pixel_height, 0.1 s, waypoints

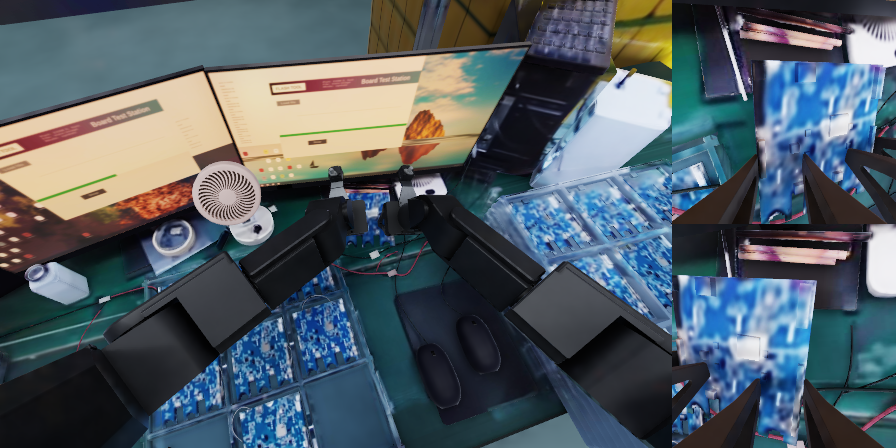R 121 588 354, -33 86 38, 94 28 19, 33. L 34 583 352, 27 86 43, 96 -28 -2, 33. Base. Camera 677, 0 86 51, 100 0 0

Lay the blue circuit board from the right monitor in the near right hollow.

R388223088500500500499 L351222094500500500499 B475497508
